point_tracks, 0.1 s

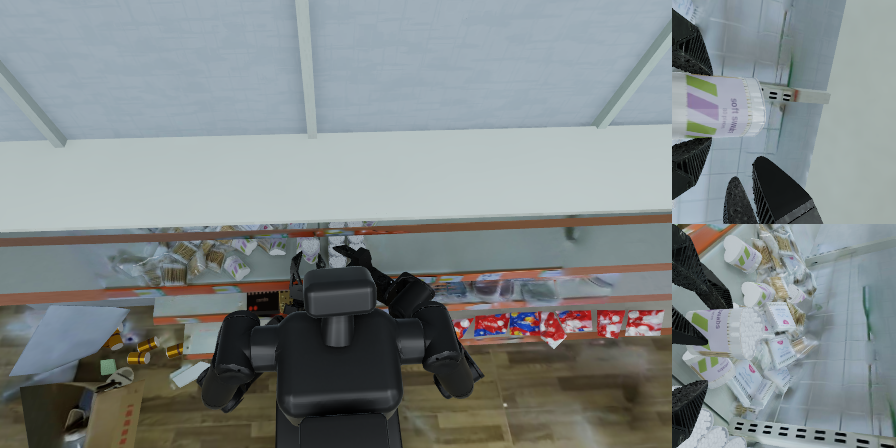R -42 104 1257, -72 -35 60, 66 -59 46, 78. L -86 96 1298, 19 -98 6, 97 18 -16, 56. Camera 1289, 0 -50 -87
0: (350.3, 270.7, 1.185)
1: (313.2, 265.0, 1.235)
2: (333.3, 246.2, 1.279)
10: (304.2, 286.6, 1.291)
11: (321.7, 254.1, 1.292)
12: (300.5, 249.9, 1.304)

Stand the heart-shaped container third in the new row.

0: (349.8, 271.0, 1.185)
1: (312.5, 265.4, 1.233)
2: (332.7, 246.5, 1.279)
10: (303.8, 286.1, 1.293)
11: (319.4, 253.3, 1.296)
12: (302.0, 249.8, 1.305)
